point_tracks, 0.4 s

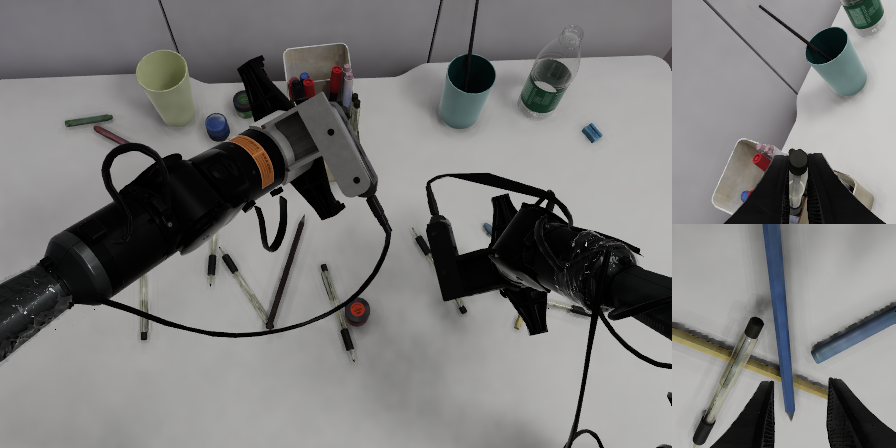R 224 58 799, 20 16 97, -21 -96 21, 20. L -3 -112 649, 54 -45 71, 47 86 18, 8. Camera 838, 0 -39 -92
0: (521.3, 259.2, 0.683)
1: (517.2, 285.3, 0.794)
2: (508.6, 254.3, 0.803)
10: (260.9, 159.2, 0.564)
11: (339.9, 127.5, 0.652)
12: (326.9, 103.1, 0.647)

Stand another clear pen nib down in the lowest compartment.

0: (532.7, 260.6, 0.693)
1: (522.7, 298.0, 0.800)
2: (525.3, 266.3, 0.810)
10: (274.1, 110.1, 0.568)
11: (341.8, 84.4, 0.662)
12: (330.2, 68.9, 0.660)
